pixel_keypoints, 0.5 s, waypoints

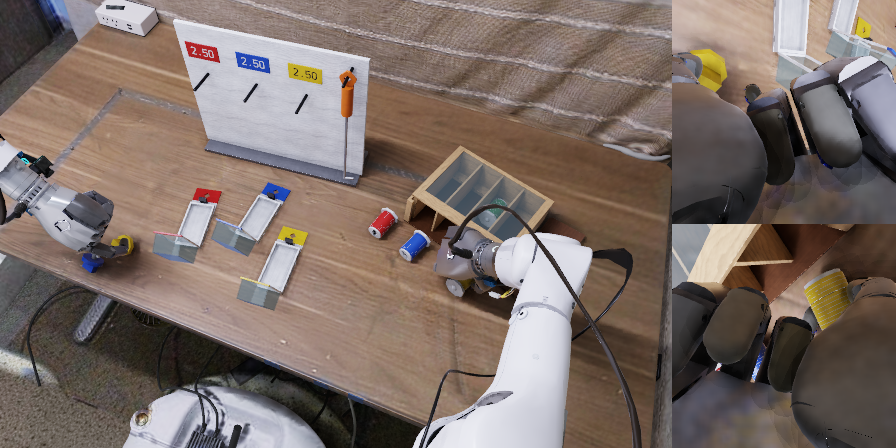R 243 101 988, 34 40 85, 66 54 -52, 29, tips -14 -148 235, -11 -183 235, 4 -138 136, 28 -137 128, 37 -151 114. L -415 14 983, 27 -6 96, 82 54 -19, 43, tips -58 142 222, -55 192 223, -24 140 125, -1 144 121, 16 150 113. Camera 901, 0 -55 -84

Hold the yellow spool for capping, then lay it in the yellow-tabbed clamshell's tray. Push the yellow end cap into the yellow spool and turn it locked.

R620548500625576492633586508 L225524503290531499265499502t500501500i500499500l500500500
